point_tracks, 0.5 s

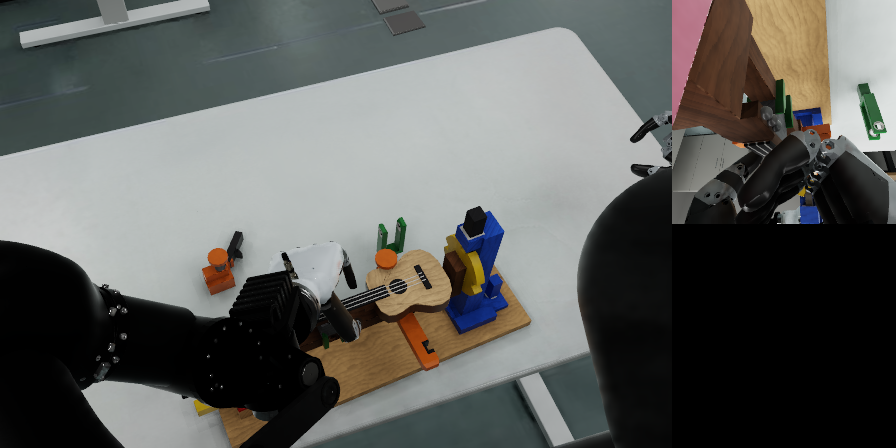R 357 -84 861, -98 -11 17, 17 -91 39, 32, tips -46 122 179, -51 176 197, -52 124 145, -72 130 134, -91 136 124. L 22 90 822, 69 35 64, -12 -81 58, 41, tips 51 107 185, 54 183 196, 55 125 144, 76 130 135, 96 133 126. Camera 858, 0 -58 -82
0: (743.8, 163.3, 0.840)
1: (635.3, 173.0, 0.851)
2: (635.6, 135.0, 0.871)
3: (-0.046, 0.122, 0.179)
4: (-0.051, 0.176, 0.197)
5: (-0.052, 0.124, 0.145)
6: (-0.072, 0.130, 0.134)
7: (-0.091, 0.136, 0.124)
10: (277.4, 270.9, 0.746)
11: (351.5, 280.3, 0.840)
12: (359.0, 327.3, 0.805)
13: (0.051, 0.107, 0.185)
14: (0.054, 0.183, 0.196)
15: (0.055, 0.125, 0.144)
16: (0.076, 0.130, 0.135)
17: (0.096, 0.133, 0.126)

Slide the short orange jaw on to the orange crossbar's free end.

0: (743.8, 163.5, 0.840)
1: (635.3, 174.4, 0.850)
2: (635.7, 133.9, 0.872)
10: (262.3, 253.2, 0.741)
11: (339.7, 263.9, 0.836)
12: (347.8, 316.2, 0.793)
14: (0.054, 0.184, 0.196)
